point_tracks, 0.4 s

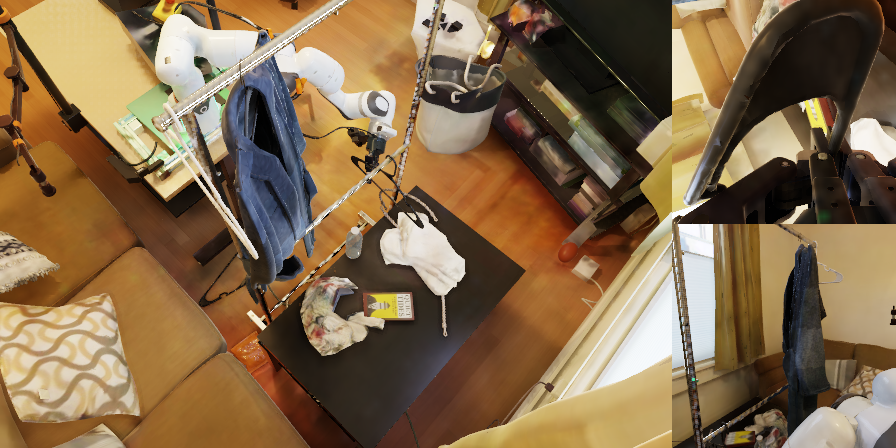R 124 -167 1932, -22 97 -13, 32 20 93, 7. Camera 1827, 0 -46 -89
0: (375.2, 150.3, 1.947)
1: (367.7, 179.2, 1.919)
2: (369.5, 181.1, 1.944)

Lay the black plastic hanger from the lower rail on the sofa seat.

0: (374.0, 147.5, 1.926)
1: (367.3, 177.2, 1.904)
2: (368.6, 178.6, 1.922)
